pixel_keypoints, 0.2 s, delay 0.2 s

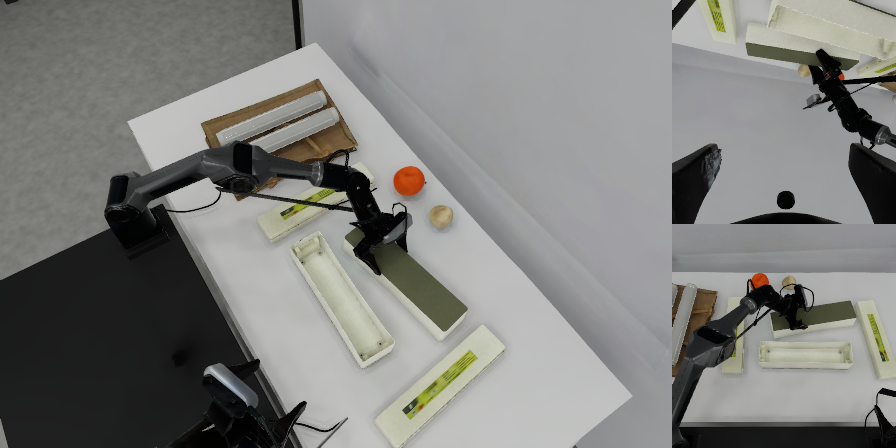R -98 263 810, 63 -34 70, -75 -50 44, 100. L 131 85 1222, 42 81 41, 75 -56 35, 84. Camera 1157, 0 -51 -86

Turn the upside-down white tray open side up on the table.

R381813500 L534491498562541492544563504
